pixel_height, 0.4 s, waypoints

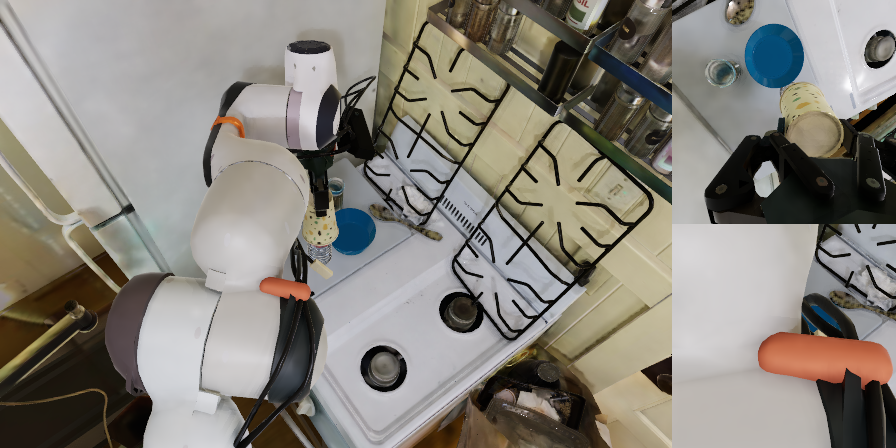R -27 867 581, 3 98 -20, 14 -21 -97, 64. Camera 1108, 1 85 52, 100 -1 0

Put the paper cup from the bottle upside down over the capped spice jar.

R320172350524500503499
